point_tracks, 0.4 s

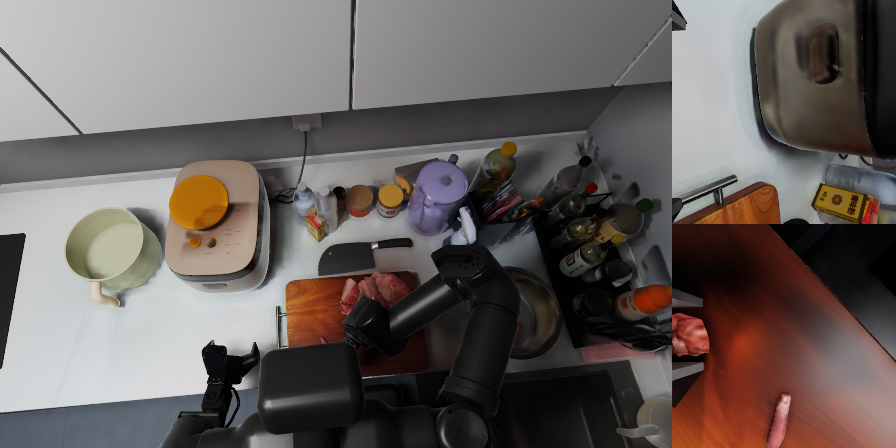R 67 324 1259, 1 38 93, -80 -55 23, 42. L -274 318 1205, 4 -54 84, 100 4 -2, 107. Camera 1342, -1 -38 -93
0: (361.3, 331.1, 1.148)
1: (368.5, 344.2, 1.251)
2: (350.8, 331.0, 1.266)
10: (224.4, 377.0, 1.104)
11: (258.6, 341.5, 1.203)
12: (212.6, 339.2, 1.206)

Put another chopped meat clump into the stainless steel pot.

0: (361.1, 331.6, 1.155)
1: (368.4, 344.6, 1.259)
2: (350.6, 331.3, 1.273)
